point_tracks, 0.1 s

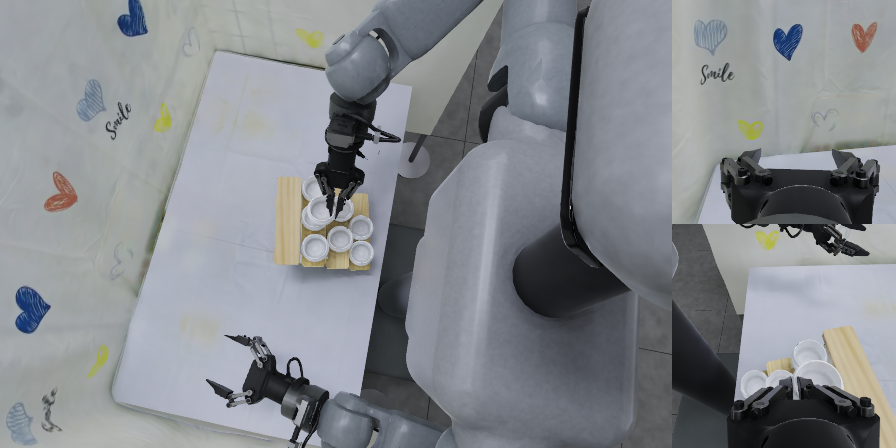R -4 -19 800, -11 71 69, -98 -18 4, 9. L -233 265 779, -90 -26 36, 35 -92 20, 89. Camera 1029, 0 -20 -98
0: (340.6, 166.7, 0.717)
1: (340.9, 216.1, 0.799)
2: (326.9, 213.5, 0.801)
10: (268.7, 382.7, 0.735)
11: (229.2, 331.2, 0.790)
12: (206.6, 385.7, 0.768)

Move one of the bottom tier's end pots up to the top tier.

0: (324.1, 177.0, 0.716)
1: (324.6, 224.6, 0.800)
2: (314.9, 223.0, 0.801)
